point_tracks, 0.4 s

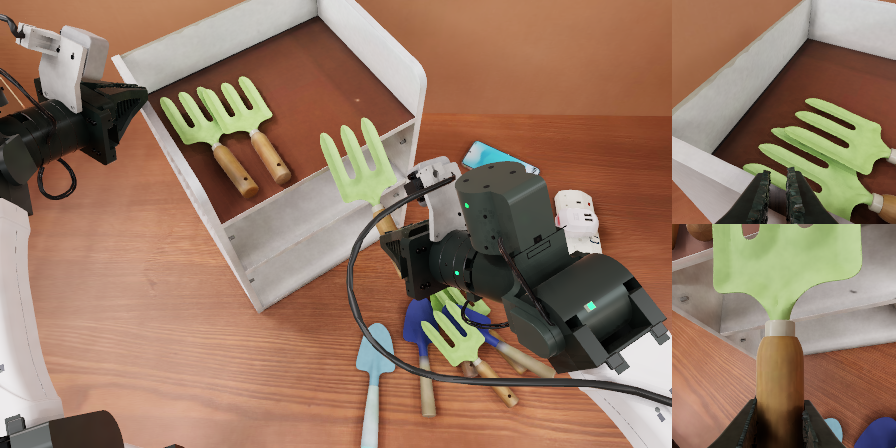R 69 20 589, -54 -15 83, 83 -28 49, 20. L -242 -153 606, 51 -50 70, 84 46 -28, 7. Camera 861, -3 -48 -87
0: (473.8, 263.2, 0.489)
1: (381.9, 246.3, 0.579)
2: (408.5, 236.2, 0.598)
10: (43.1, 133.9, 0.522)
11: (142.9, 101.0, 0.603)
12: (126.6, 92.2, 0.610)

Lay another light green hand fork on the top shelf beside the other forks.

0: (419.0, 170.9, 0.498)
1: (336.9, 167.5, 0.586)
2: (350.2, 164.8, 0.598)
10: (44.8, 134.6, 0.527)
11: (143.7, 103.2, 0.608)
12: (128.3, 95.1, 0.616)
